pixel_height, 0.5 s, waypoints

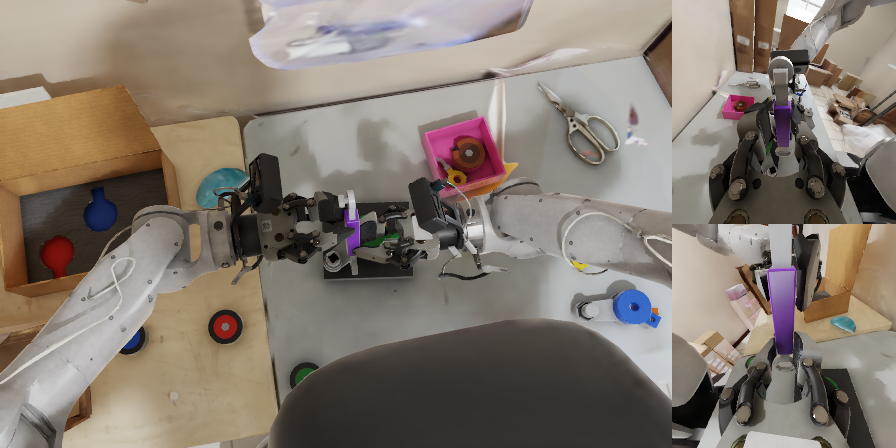R 30 911 191, -99 -1 -16, -15 27 95, 22. L 11 846 207, 99 0 16, 15 -27 -95, 22. Camera 1088, 0 97 23, 100 0 0

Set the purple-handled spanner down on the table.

R357243177500500500478 L344222241500500499531
